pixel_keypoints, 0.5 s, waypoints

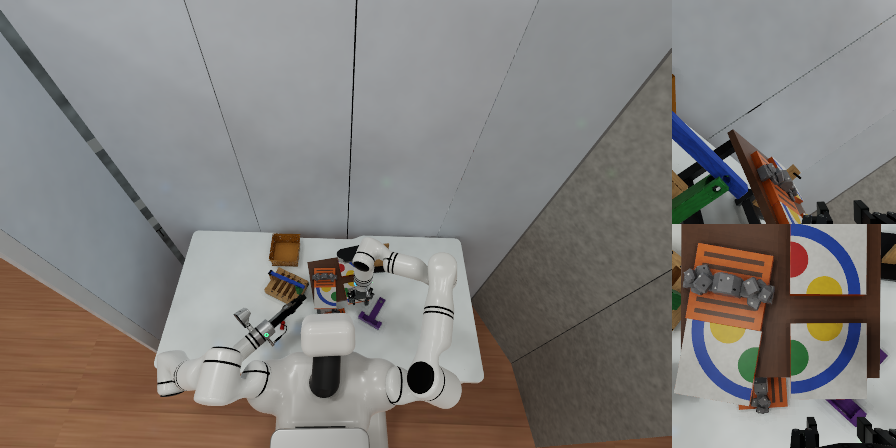R 84 268 1271, 0 56 83, 98 -16 10, 40. L -122 260 1270, 71 -58 40, 38 -16 -91, 27. Camera 1384, -1 -55 -83

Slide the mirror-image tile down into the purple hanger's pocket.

R526593500516616500531611500 L443656502472623504462613501
